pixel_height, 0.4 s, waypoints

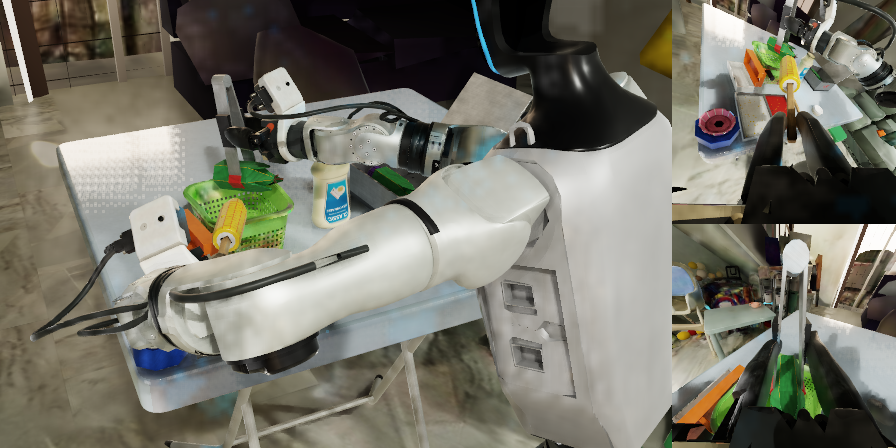R -136 412 1003, -82 15 55, 56 -4 83, 34. L -127 435 688, 17 34 93, 90 -44 0, 9. Camera 571, 0 48 87, 100 0 0

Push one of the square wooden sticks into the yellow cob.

R233127171504498502466 L216268137500501501491
